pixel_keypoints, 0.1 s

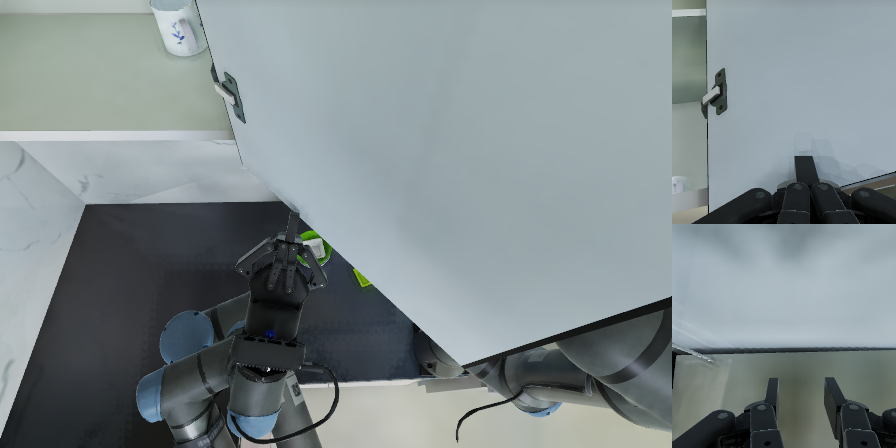R 646 -151 855, -3 -1 100, 100 -3 3, 33. L -57 -3 459, 23 -95 -20, 97 20 15, 0. Camera 975, 2 -49 -87

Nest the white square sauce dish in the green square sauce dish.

R801396500746410500768410500 L436614514461497522443491521
